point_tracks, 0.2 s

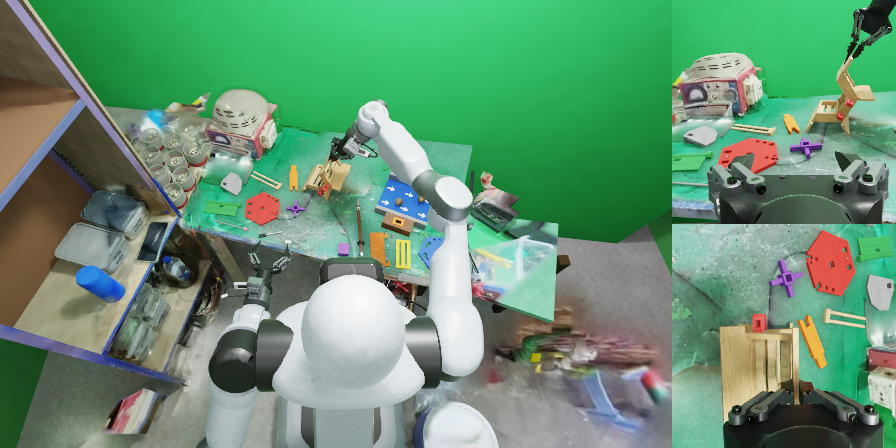R -23 -229 1346, -46 26 85, -81 -52 -28, 6. L -205 62 1238, 10 -71 70, 99 12 -2, 90. Camera 1247, 1 -48 -88
0: (346.0, 145.8, 1.244)
1: (332.6, 162.3, 1.349)
2: (326.8, 158.2, 1.342)
10: (265.6, 271.7, 1.155)
11: (290.5, 244.9, 1.237)
12: (257.7, 240.7, 1.239)

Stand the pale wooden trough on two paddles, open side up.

0: (346.0, 140.6, 1.222)
1: (331.7, 157.2, 1.327)
2: (327.1, 153.9, 1.321)
